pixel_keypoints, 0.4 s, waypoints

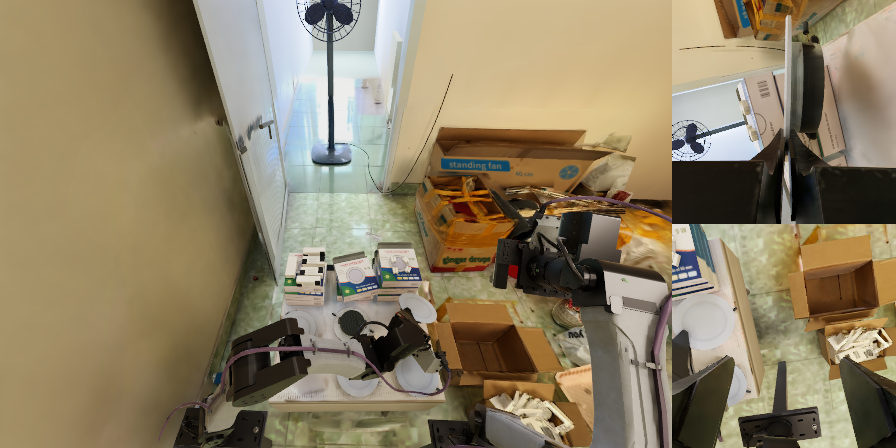R 398 125 588, 14 4 99, 98 13 -14, 87. L 209 257 761, 65 -18 74, -26 86 44, 3. Camera 837, 0 -69 -72

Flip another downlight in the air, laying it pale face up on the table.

R713603499650582499705595499 L551663499571635496573629501
